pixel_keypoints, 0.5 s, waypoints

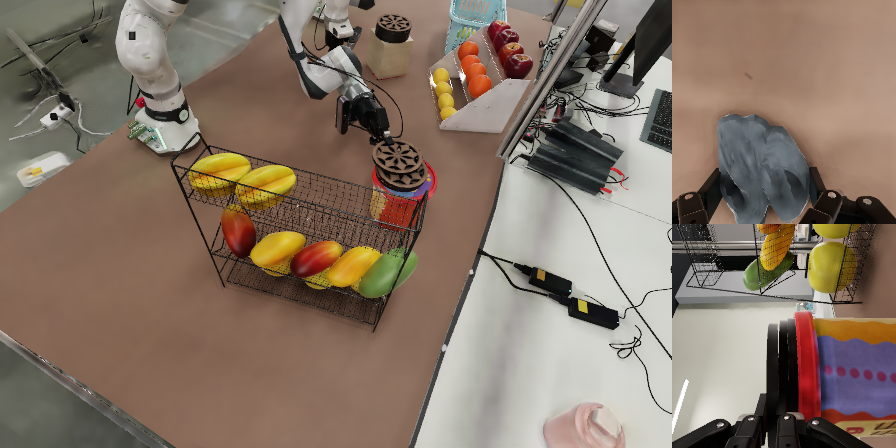R 148 -226 1014, 37 77 -52, -6 58 81, 10. L -14 -644 1516, -6 58 81, -30 77 -57, 74. Camera 871, 6 -58 -81

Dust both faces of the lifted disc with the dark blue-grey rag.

R533330494551365498549373490 L499212476495262485499251471
